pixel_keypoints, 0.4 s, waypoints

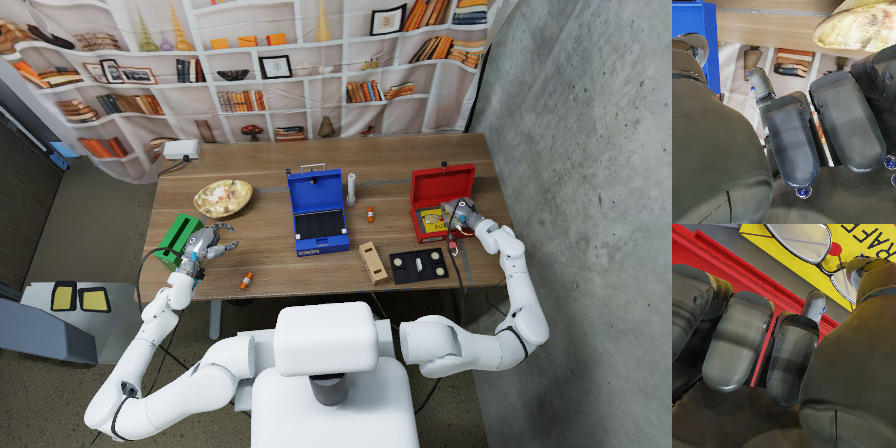R 419 -23 1447, 0 28 96, 6 96 -28, 24, tips -54 -144 235, -53 -175 234, -27 -142 136, -6 -143 132, 16 -145 129. L -353 46 1297, 63 0 78, -42 -84 33, 36, tips -50 146 227, -49 192 228, -21 153 127, 0 156 123, 20 157 118. Camera 1345, -1 -47 -88

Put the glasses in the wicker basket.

R612472521603479519605495519m500500500 L367522500396508501402532499t500500500i500500500
